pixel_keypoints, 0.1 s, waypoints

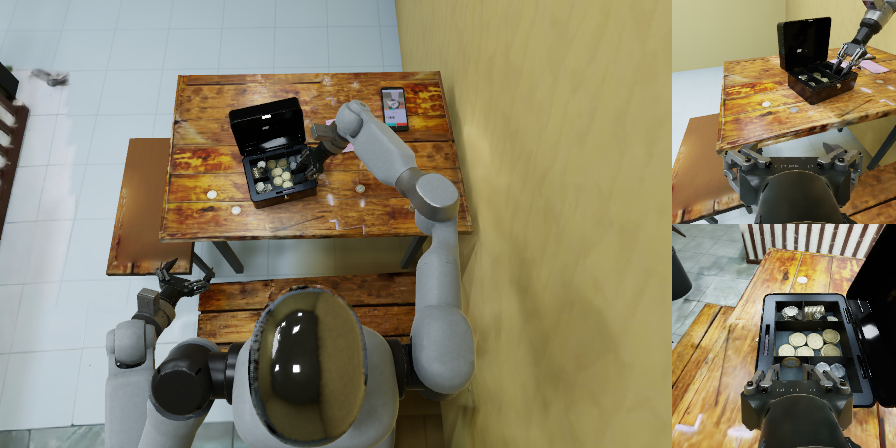R -123 -146 1336, -59 45 67, -28 -89 35, 36. L -388 106 1168, 19 -53 83, 97 24 -6, 102. Camera 1238, 1 -37 -93

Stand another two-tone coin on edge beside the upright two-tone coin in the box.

R484396489465438491460418489
